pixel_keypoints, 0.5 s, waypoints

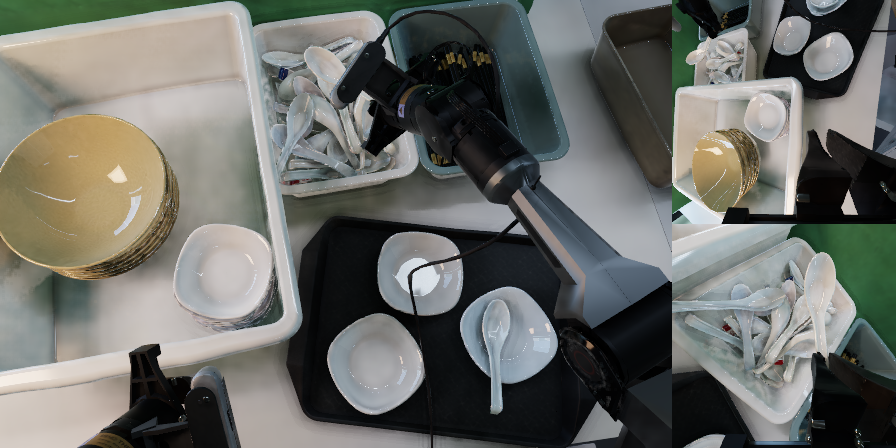R 63 -171 737, -25 -26 93, 57 -82 -8, 13. L -133 171 542, 30 -14 94, 21 97 8, 15. Camera 793, 0 -34 -94

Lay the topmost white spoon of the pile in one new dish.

R607535380564518403573500407 L293842500375773501367720500
